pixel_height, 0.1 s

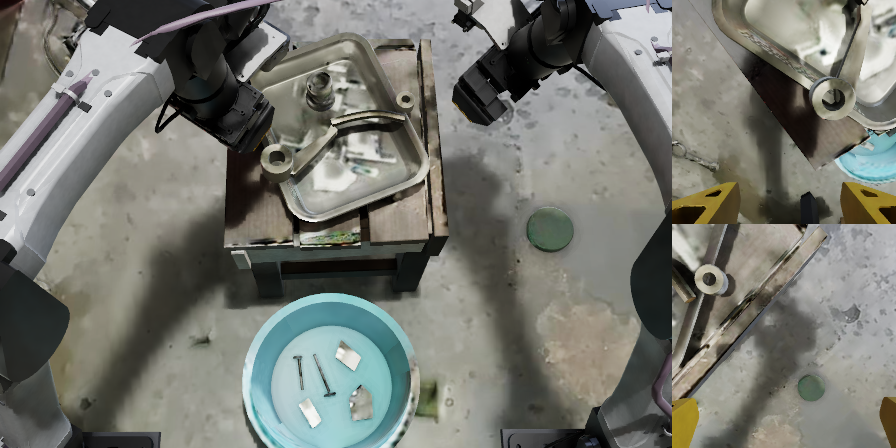R 198 726 435, -19 94 29, 71 -7 70, 93. L -120 687 355, 5 98 18, 83 6 -56, 47. Camera 1201, 0 95 32, 100 0 0

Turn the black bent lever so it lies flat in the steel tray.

R526082470496494498501 L255113504498509499499
